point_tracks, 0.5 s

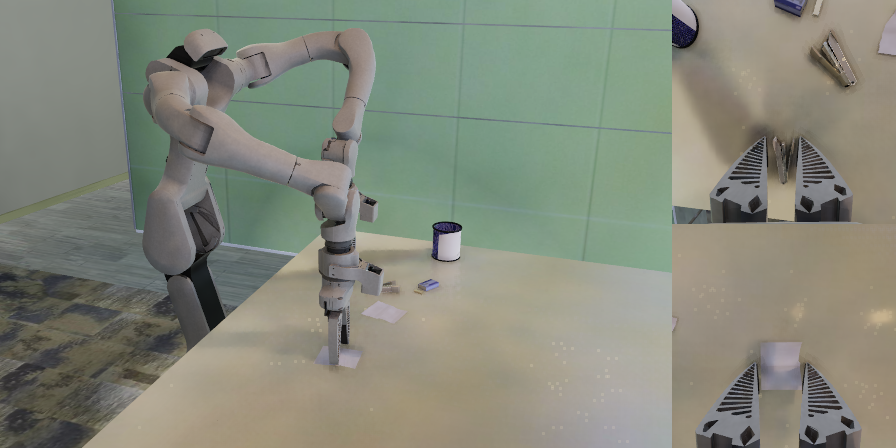R 8 276 1618, 0 94 35, -26 34 -91, 80. L 31 107 2064, 6 89 46, -39 44 -81, 54. Camera 838, 0 -94 -34
0: (339.4, 299.4, 1.577)
1: (345.2, 337.4, 1.664)
2: (333.6, 359.6, 1.573)
10: (345.0, 224.3, 2.009)
11: (342.1, 268.3, 2.034)
12: (352.0, 255.6, 2.094)

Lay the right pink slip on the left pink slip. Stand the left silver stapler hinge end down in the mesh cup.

0: (339.0, 302.9, 1.579)
1: (344.9, 340.8, 1.666)
2: (333.3, 363.0, 1.575)
10: (345.0, 226.7, 2.012)
11: (342.3, 270.6, 2.038)
12: (352.0, 257.9, 2.097)
